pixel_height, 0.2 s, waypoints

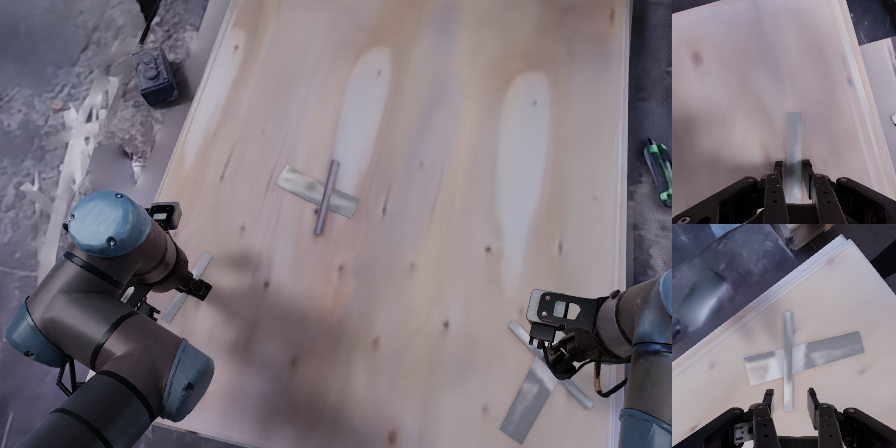R 330 718 76, 0 100 0, -77 0 -64, 39. L -255 803 183, 0 100 0, -88 0 47, 25. Camera 907, 0 94 34, 100 0 0

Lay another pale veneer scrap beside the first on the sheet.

R561344189500500500501 L186285107500500500486
